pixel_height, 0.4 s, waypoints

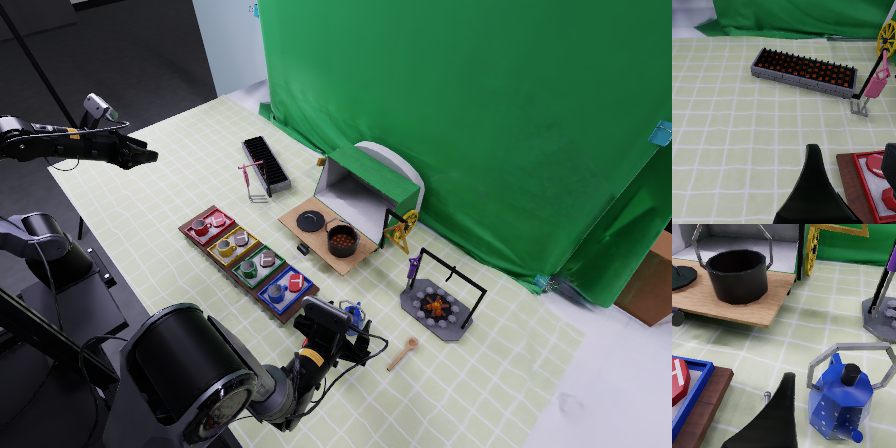R 26 631 317, 45 41 79, 87 0 -50, 75. L -415 483 637, 59 56 58, 70 0 -71, 44. Camera 698, 0 75 66, 100 0 0

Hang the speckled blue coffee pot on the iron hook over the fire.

R351313064500500500501 L147151213499501501501
